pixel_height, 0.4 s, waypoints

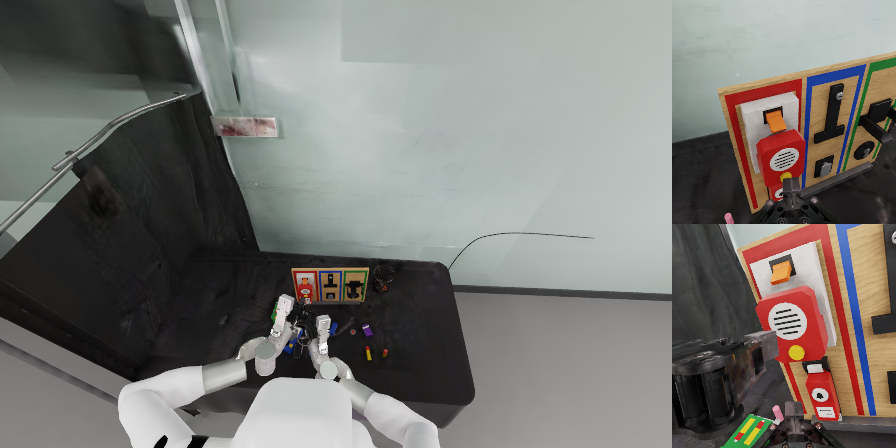R -112 1083 555, -35 3 94, 91 27 32, 0. L -111 1006 548, 34 26 90, 94 0 -35, 0. Camera 1186, 1 74 68, 100 -1 0

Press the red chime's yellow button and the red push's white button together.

R306306075484484510500 L306303147494494502500
